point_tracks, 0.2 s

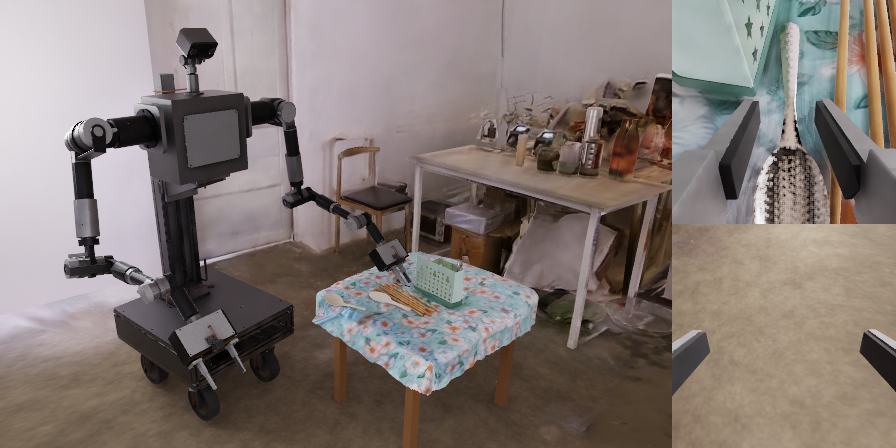R -276 388 1332, 57 79 -22, -65 26 -71, 82. L 269 220 2016, 52 83 -20, -66 24 -71, 28. Base. Camera 945, 0 -94 -34
0: (203.7, 336.4, 1.359)
1: (243.2, 366.8, 1.368)
2: (211.2, 385.7, 1.296)
10: (389.0, 254.9, 2.040)
11: (402.2, 283.1, 1.999)
12: (409.3, 279.1, 2.033)
base: (0.000, 0.000, 0.000)

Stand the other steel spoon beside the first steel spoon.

0: (203.8, 336.3, 1.359)
1: (243.2, 366.8, 1.368)
2: (211.2, 385.6, 1.296)
10: (388.7, 255.1, 2.041)
11: (402.1, 283.2, 2.000)
12: (408.9, 279.4, 2.033)
